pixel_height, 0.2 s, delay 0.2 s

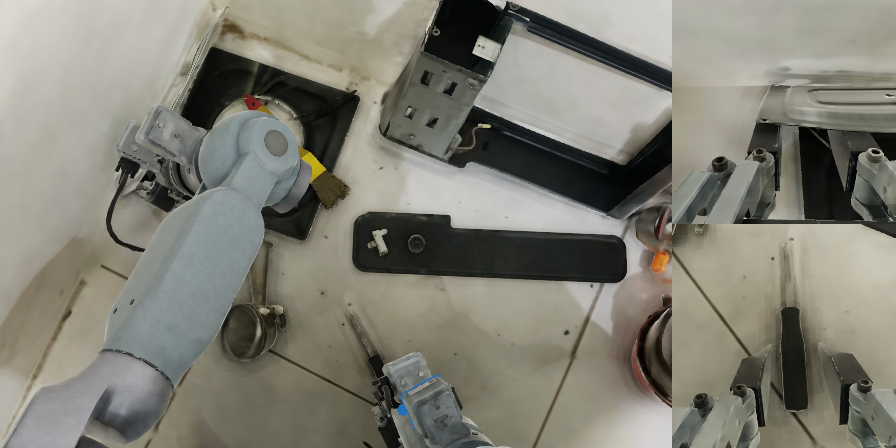R 65 1146 133, -24 86 46, 89 0 46, 33. L -235 1149 386, -51 83 22, 39 0 92, 27. Camera 1188, 0 96 27, 100 0 0

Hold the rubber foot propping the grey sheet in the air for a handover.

R391385026500500500502 L143177028501500500501
